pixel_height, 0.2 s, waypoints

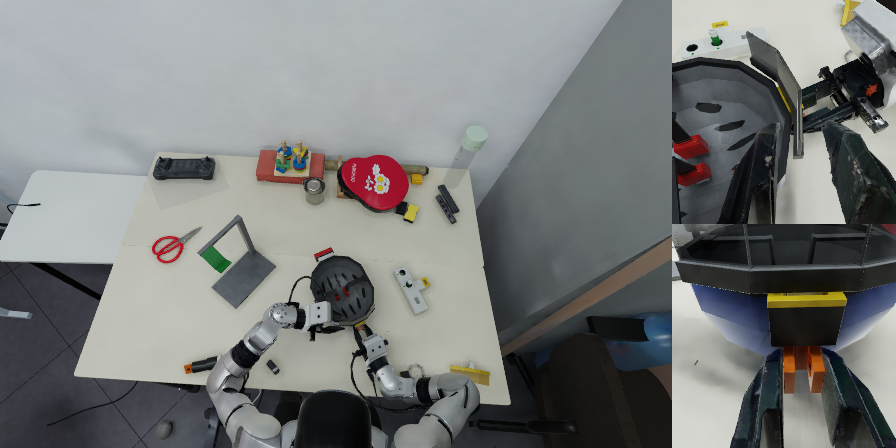R 84 1008 242, -43 16 89, 90 -1 44, 19. L 29 928 232, 89 46 3, 2 1 -100, 27. Camera 1061, 2 87 49, 100 -2 0

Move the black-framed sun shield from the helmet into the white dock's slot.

R358326053500500500488 L344324124502500501499
